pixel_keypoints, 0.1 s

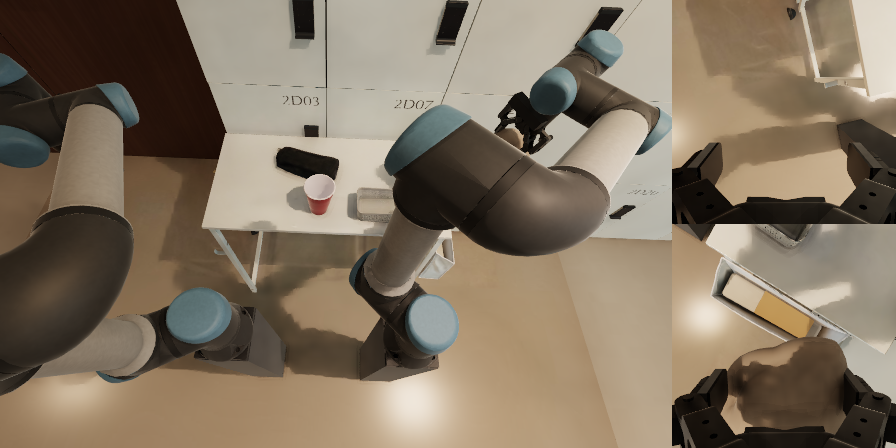R 466 -220 884, -15 41 90, -48 -83 30, 73. L -579 -141 813, 0 40 92, 96 26 -11, 85. Camera 929, 2 -47 -88

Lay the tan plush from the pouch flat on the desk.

R700330503675389510663367496 L234369500289424500250409501
